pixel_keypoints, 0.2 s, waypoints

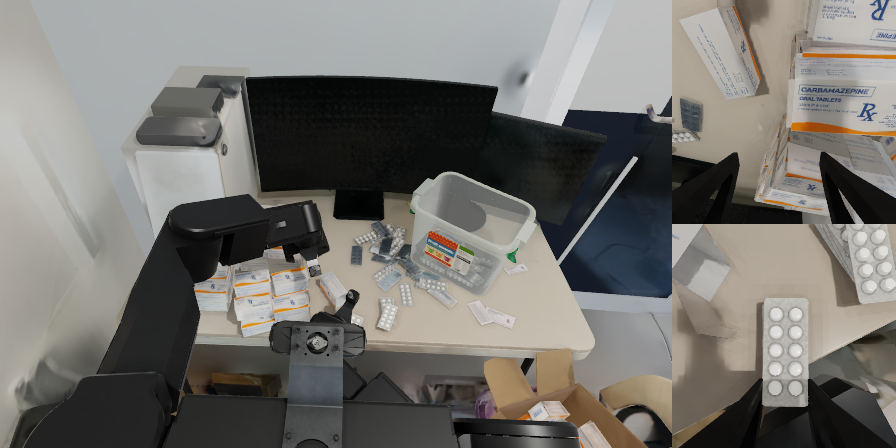R 22 282 1043, 24 33 91, 87 34 -35, 33. L -79 83 1085, -4 53 85, -95 24 -19, 64. Camera 945, 1 -73 -69

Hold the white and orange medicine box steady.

R499660495502661495518672498 L469512500455552501484542499
